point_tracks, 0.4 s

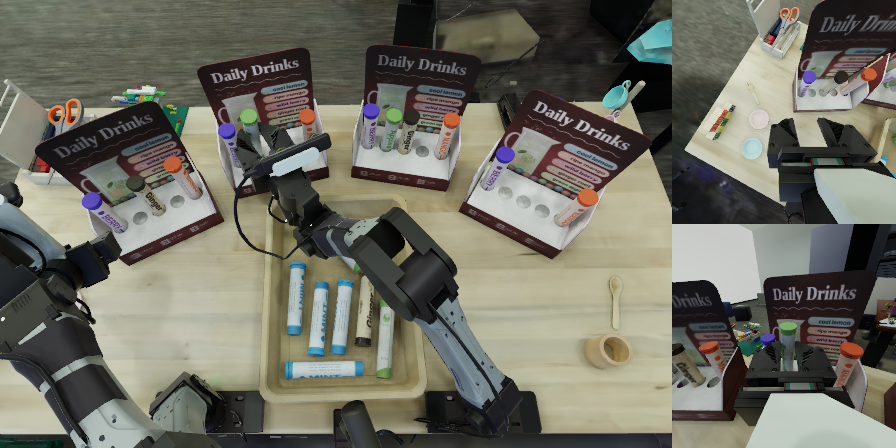R -171 -191 850, -49 -82 29, 87 -43 23, 27. L -426 45 696, -30 -27 92, 90 -41 18, 50. Camera 844, -2 -43 -90
0: (278.5, 176.7, 0.814)
1: (241.6, 134.8, 0.844)
2: (262.6, 126.0, 0.855)
10: (59.2, 278.5, 0.586)
11: (102.1, 242.1, 0.702)
12: (60.3, 259.4, 0.690)

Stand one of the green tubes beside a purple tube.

0: (277.9, 179.9, 0.822)
1: (244.8, 137.6, 0.856)
2: (258.2, 131.8, 0.863)
10: (59.3, 278.5, 0.586)
11: (102.2, 241.9, 0.702)
12: (60.3, 259.3, 0.690)
